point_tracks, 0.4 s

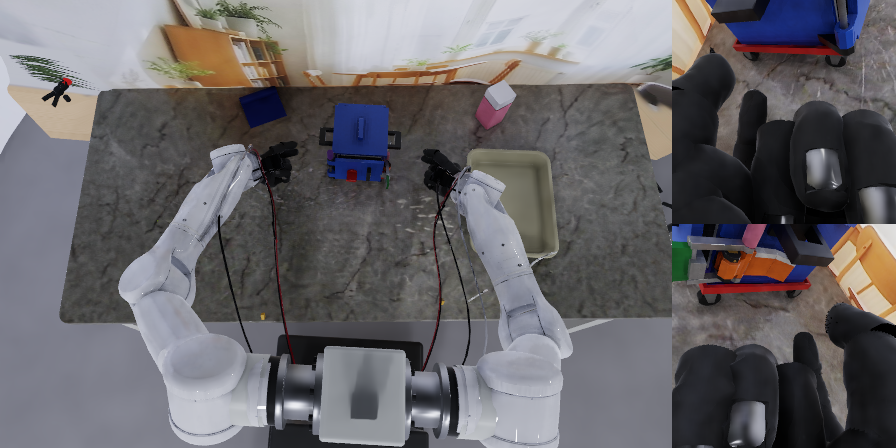R 233 -178 1293, -45 -84 31, 3 -36 -93, 17, tips -6 -130 209, 1 -149 196, -25 -123 111, 3 -113 108, 6 -116 93. L -110 -198 1305, 56 -78 28, 3 36 93, 17, tips 20 141 194, 29 163 184, -4 137 98, 19 125 96, 23 129 78. Camera 1277, 0 -34 -94
0: (450.3, 193.0, 1.256)
1: (424.9, 158.2, 1.311)
2: (427.7, 151.2, 1.276)
3: (-0.006, -0.130, 0.209)
4: (0.001, -0.149, 0.196)
5: (-0.025, -0.123, 0.111)
6: (0.003, -0.113, 0.108)
7: (0.006, -0.116, 0.093)
10: (265.8, 182.6, 1.271)
11: (294.4, 151.4, 1.322)
12: (292.9, 144.2, 1.287)
13: (0.020, 0.141, 0.194)
14: (0.029, 0.163, 0.184)
15: (-0.004, 0.137, 0.098)
16: (0.019, 0.125, 0.096)
17: (0.023, 0.129, 0.078)

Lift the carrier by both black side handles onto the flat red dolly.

0: (450.4, 193.0, 1.256)
1: (424.8, 158.5, 1.312)
2: (427.8, 150.9, 1.274)
3: (-0.006, -0.131, 0.209)
4: (0.001, -0.148, 0.196)
10: (266.1, 182.0, 1.269)
11: (294.7, 151.1, 1.322)
12: (293.0, 143.2, 1.284)
13: (0.021, 0.142, 0.194)
14: (0.029, 0.162, 0.184)
